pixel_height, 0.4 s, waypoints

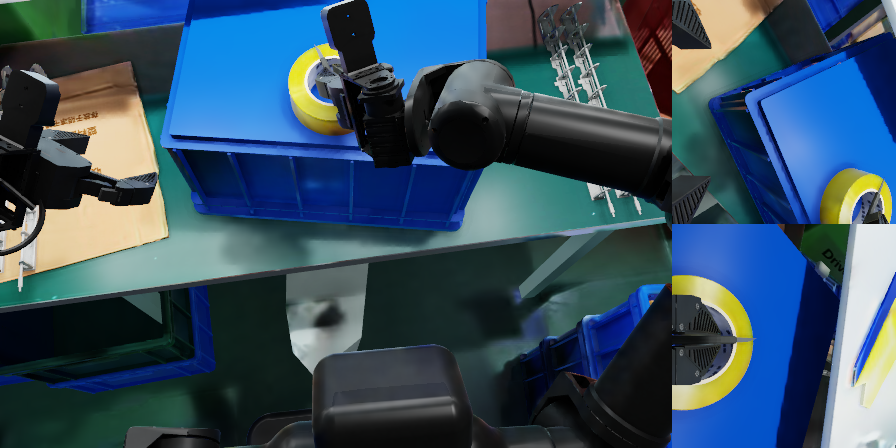R -16 746 511, -28 68 67, 92 0 39, 8. L -300 739 371, 28 82 50, 87 0 -49, 108. Camera 1091, -2 94 35, 100 2 0

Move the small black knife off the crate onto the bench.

R361067367500500500492 L127162352500501500452
